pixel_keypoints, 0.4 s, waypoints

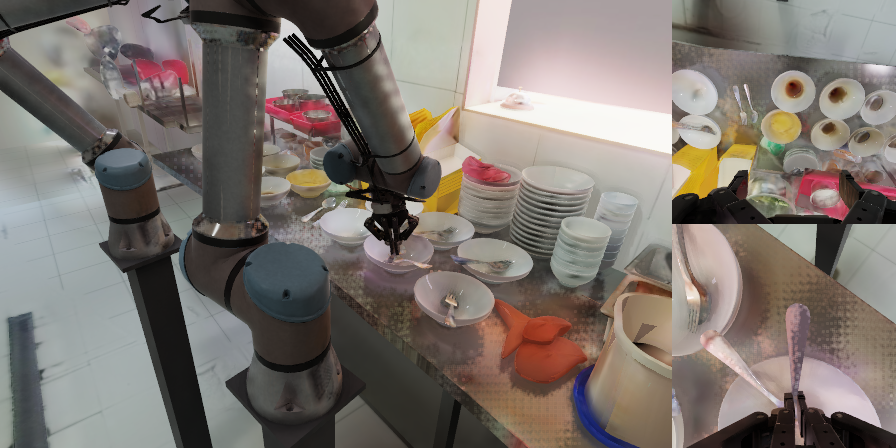R 142 60 1007, 17 88 45, -95 2 32, 6. L -260 -458 1134, 34 62 71, -71 -32 62, 88. Camera 598, 0 -88 -47

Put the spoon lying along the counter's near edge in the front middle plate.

R551470507562536505555536504
